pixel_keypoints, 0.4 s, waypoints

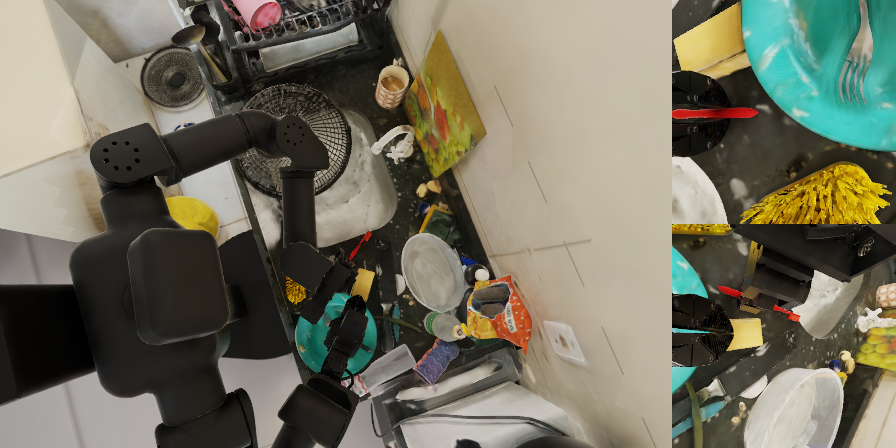R 56 199 1047, 28 -49 82, 91 41 -6, 0. L 22 125 1138, 11 1 99, -82 -56 9, 10. Camera 1158, 0 -15 -99

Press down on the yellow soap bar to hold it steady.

R511658511520607510527612510 L504572469505561471510568472
